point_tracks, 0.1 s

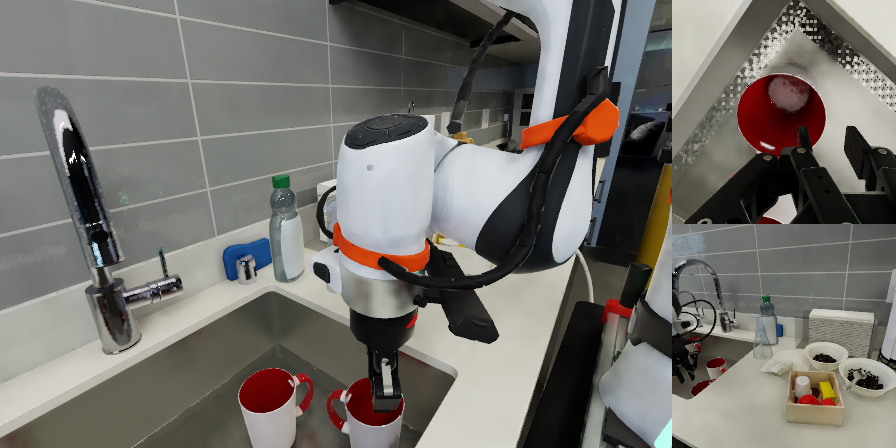R 59 221 428, 4 90 44, -2 44 -90, 32. Camera 519, -4 -94 -33
0: (382.2, 322.3, 0.375)
1: (378.5, 375.0, 0.451)
2: (382.7, 411.2, 0.404)

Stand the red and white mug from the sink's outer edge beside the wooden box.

0: (377.2, 332.3, 0.381)
1: (374.4, 383.5, 0.456)
2: (377.6, 419.8, 0.409)
